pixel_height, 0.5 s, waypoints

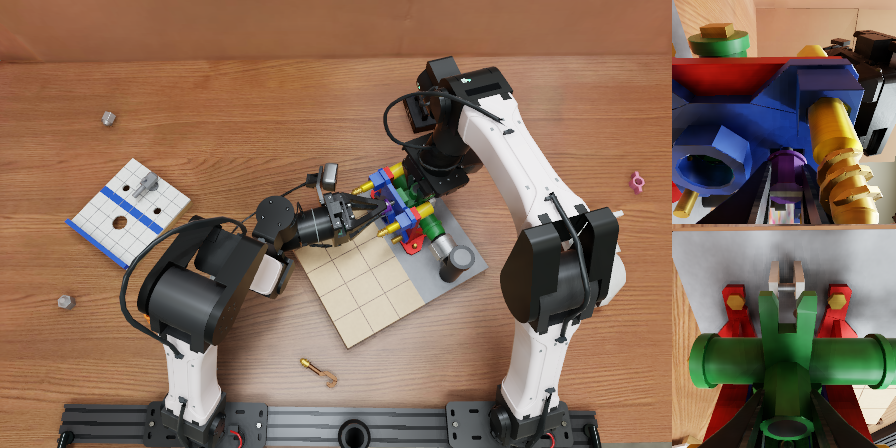R 139 752 348, -19 97 -11, 48 -1 -88, 26. L 71 748 314, 96 0 28, 1 -100 -3, 18. Camera 888, 0 93 36, 100 0 0

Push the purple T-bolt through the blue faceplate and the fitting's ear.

R418191136500500500474 L379208139499500501515
